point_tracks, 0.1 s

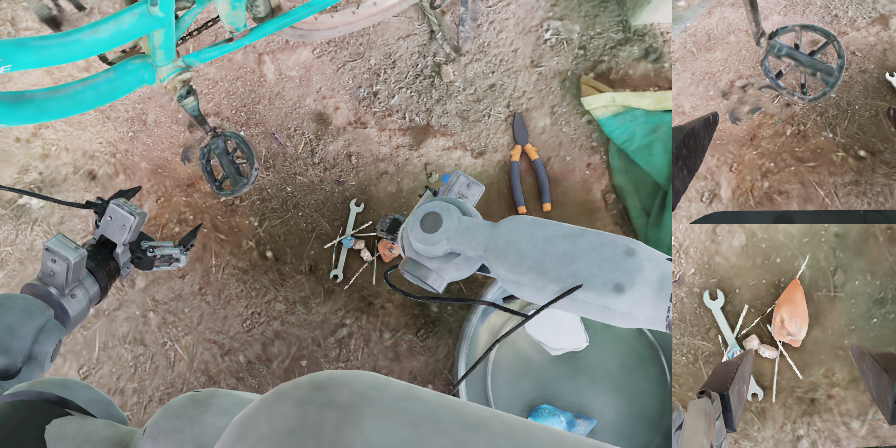R 106 31 1114, -6 6 100, 84 55 2, 65. L -229 -26 1006, 41 -51 75, 85 50 -13, 101. Camera 1192, 0 -24 -97
0: (418.7, 241.5, 0.994)
1: (381.9, 229.0, 1.113)
2: (427.9, 259.0, 1.115)
10: (116.2, 251.9, 0.916)
11: (207.9, 227.6, 0.998)
12: (136.1, 183.9, 1.014)

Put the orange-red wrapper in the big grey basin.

0: (416.0, 240.4, 1.001)
1: (380.2, 226.9, 1.120)
2: (424.9, 258.5, 1.122)
